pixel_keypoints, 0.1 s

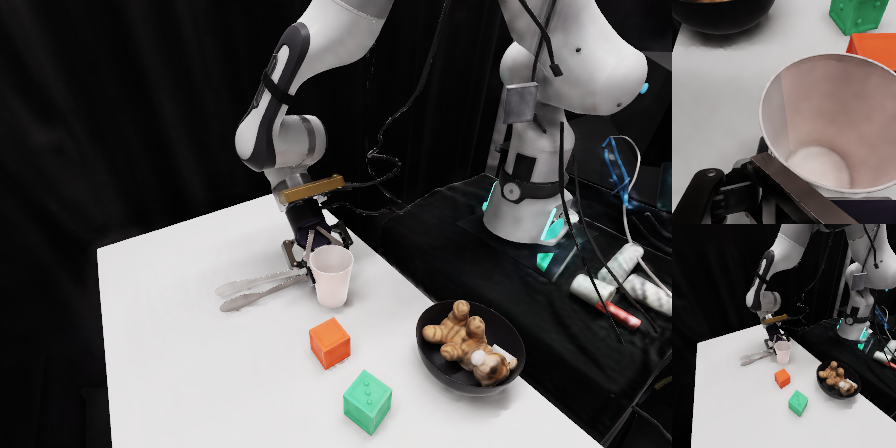R -9 106 703, 40 89 -19, -86 30 -41, 77. Camera 556, -3 -82 -57

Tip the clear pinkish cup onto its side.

R478482452511559471486574495
